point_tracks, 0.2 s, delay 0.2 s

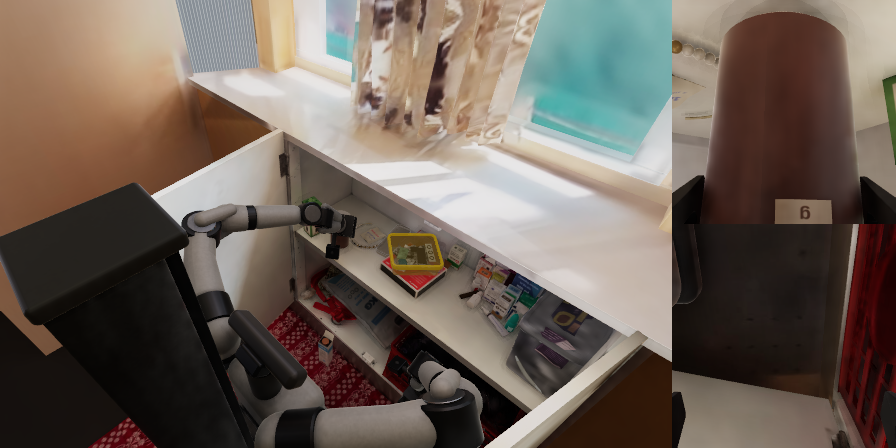R 230 488 1019, 2 72 69, 71 -50 50, 89. L 14 11 1246, 12 12 99, -98 -13 13, 66. Camera 934, 1 -74 -67
0: (426.3, 383.5, 0.936)
1: (407.7, 417.1, 0.992)
2: (431.6, 387.9, 1.046)
10: (335.9, 222.8, 1.128)
11: (327.5, 225.6, 1.252)
12: (352.8, 229.1, 1.240)

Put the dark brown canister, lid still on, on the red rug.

10: (331.7, 234.2, 1.079)
11: (323.9, 235.6, 1.202)
12: (348.4, 238.7, 1.193)
